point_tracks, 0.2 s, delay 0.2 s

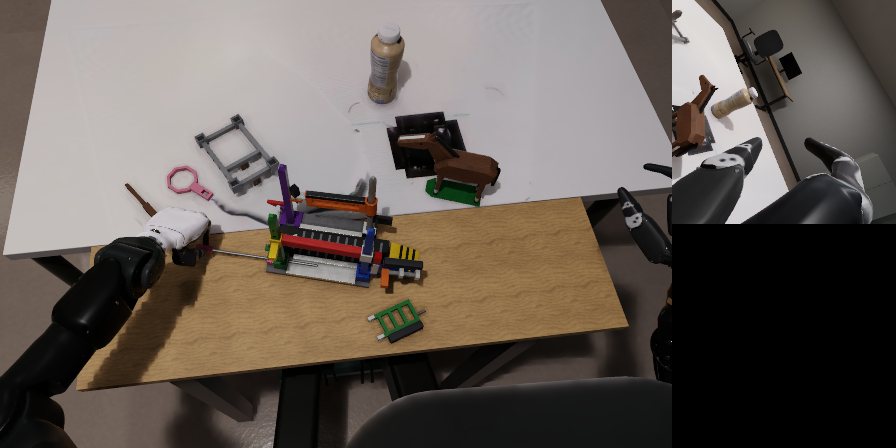R 381 -56 649, -59 -72 37, 37 -65 -67, 35, tips -1 89 172, -2 142 179, -14 100 120, -32 100 120, -50 102 118. L -236 44 921, 18 47 86, 16 -88 45, 10, tips -1 105 161, -4 136 172, 7 102 116, 26 106 115, 44 111 111. Camera 872, 0 -45 -90
0: (717.8, 249.7, 0.604)
1: (620.0, 194.8, 0.667)
2: (653.0, 164.3, 0.630)
3: (-0.001, 0.089, 0.172)
4: (-0.002, 0.142, 0.179)
5: (-0.014, 0.100, 0.120)
6: (-0.032, 0.100, 0.120)
7: (-0.050, 0.102, 0.118)
10: (175.0, 216.2, 0.817)
11: (207.4, 240.9, 0.927)
12: (202.7, 256.2, 0.914)
13: (-0.001, 0.105, 0.161)
14: (-0.004, 0.136, 0.172)
15: (0.007, 0.102, 0.116)
16: (0.026, 0.106, 0.115)
17: (0.044, 0.111, 0.111)

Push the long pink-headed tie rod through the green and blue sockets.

0: (717.9, 249.7, 0.604)
1: (618.9, 195.9, 0.669)
2: (654.4, 163.0, 0.629)
6: (-0.032, 0.100, 0.119)
10: (183.6, 218.1, 0.817)
11: (214.5, 245.0, 0.925)
12: (211.6, 255.0, 0.916)
